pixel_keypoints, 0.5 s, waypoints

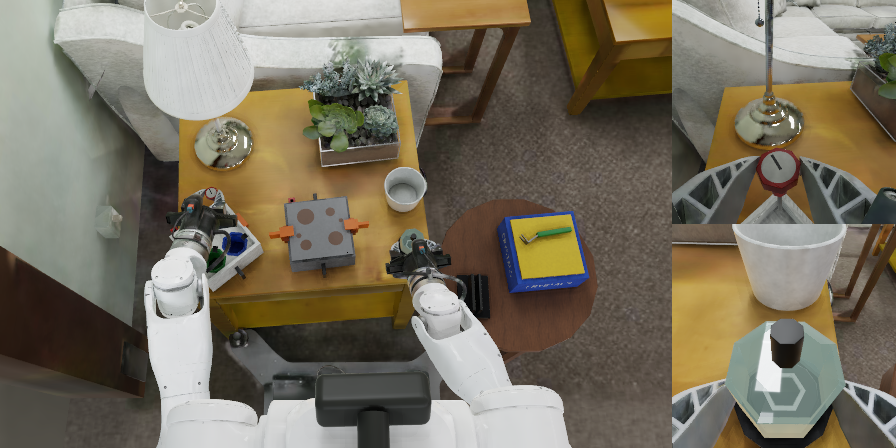R 178 54 1483, -9 -47 88, 99 -13 3, 64. L -275 -63 1376, 6 -64 77, 100 4 -5, 29. Camera 1423, -1 -35 -94

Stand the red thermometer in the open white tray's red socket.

R584574502559537502589530501 L339525488355470490337473488
